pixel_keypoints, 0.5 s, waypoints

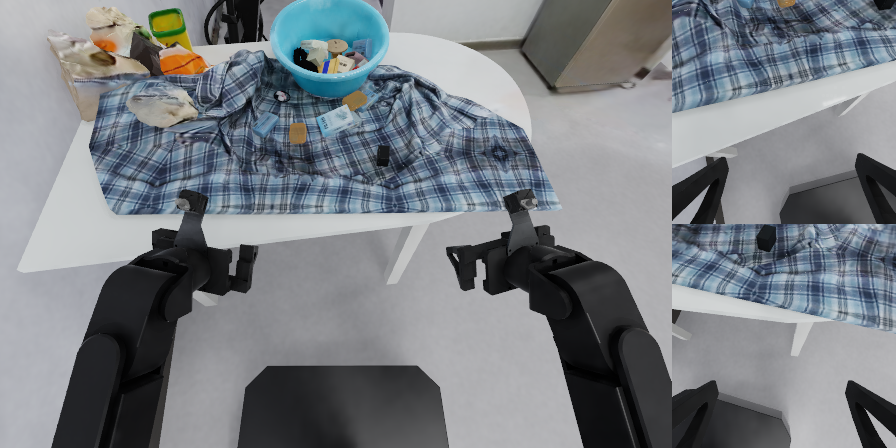R 236 35 491, -19 -24 95, 96 -23 13, 99. L -182 36 489, 15 -25 96, 98 18 -10, 100. Base. Camera 568, 0 -50 -87

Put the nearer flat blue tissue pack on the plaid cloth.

R703575500 L342579500423544501357524500 B525502501
